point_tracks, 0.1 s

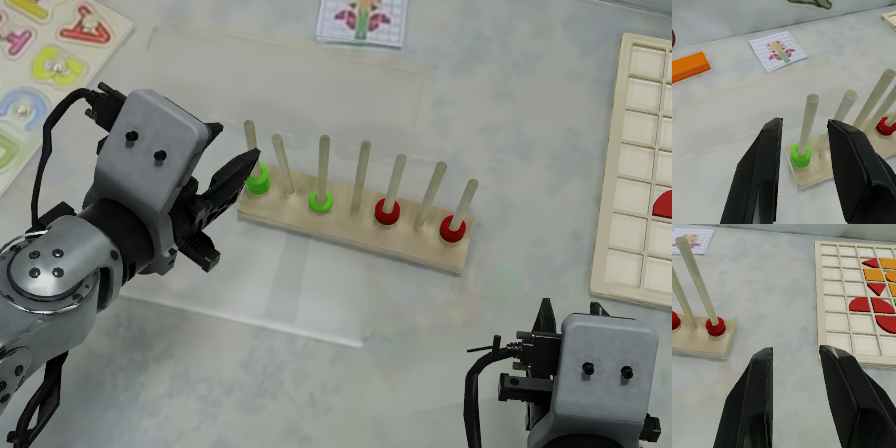R 152 60 643, 11 -70 71, 99 11 -4, 25. L -71 -51 667, 54 -53 65, 80 57 -20, 26. Camera 711, 0 -35 -94
0: (584.6, 480.7, 0.557)
1: (536.7, 313.1, 0.644)
2: (606.4, 320.9, 0.642)
10: (106.1, 245.6, 0.589)
11: (257.1, 167.3, 0.663)
12: (203.7, 129.2, 0.672)

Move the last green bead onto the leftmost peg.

0: (584.6, 480.4, 0.557)
1: (536.9, 313.0, 0.644)
2: (606.1, 320.7, 0.642)
10: (134.8, 295.1, 0.596)
11: (273.3, 202.6, 0.671)
12: (217.8, 168.7, 0.679)
